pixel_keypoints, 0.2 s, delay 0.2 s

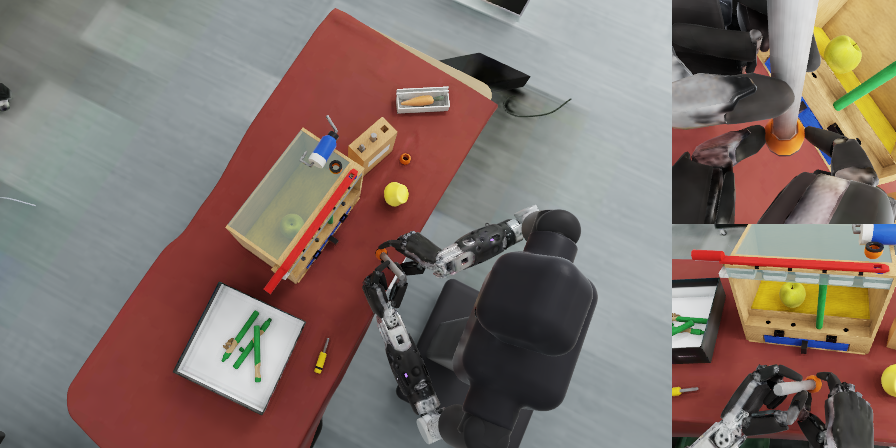R 123 79 1333, -90 -1 43, -19 -89 -41, 30, tips 19 12 141, 21 67 146, 4 36 87, -12 31 84, -31 30 83. L 140 99 1270, 34 -91 -24, -90 -24 -36, 14, tips 14 25 139, 12 63 144, 15 37 84, 30 31 80, 47 27 75. Camera 1409, 0 -23 -97

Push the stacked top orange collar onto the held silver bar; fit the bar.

R592547500549564504544526496t500500500 L538621501552557503559560499t500500500i500500500
